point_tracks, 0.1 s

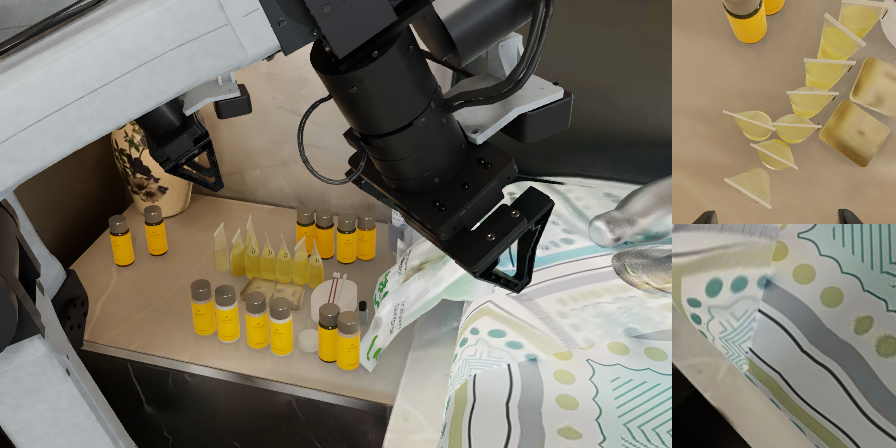R 94 10 550, 44 58 68, 52 46 -72, 98. L -156 -63 962, 49 65 58, 29 51 -81, 37. Camera 615, 0 -85 -53
0: (405.3, 125.6, 0.467)
1: (418.7, 202.4, 0.592)
2: (526.2, 280.7, 0.507)
10: (150.5, 102.4, 0.893)
11: (215.0, 184.0, 0.939)
12: (207.6, 163.2, 0.986)

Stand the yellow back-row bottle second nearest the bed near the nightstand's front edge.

0: (405.3, 125.3, 0.467)
1: (418.8, 202.1, 0.592)
2: (526.4, 280.2, 0.507)
10: (179.0, 86.9, 0.894)
11: (240.4, 172.4, 0.933)
12: (238.9, 150.0, 0.981)
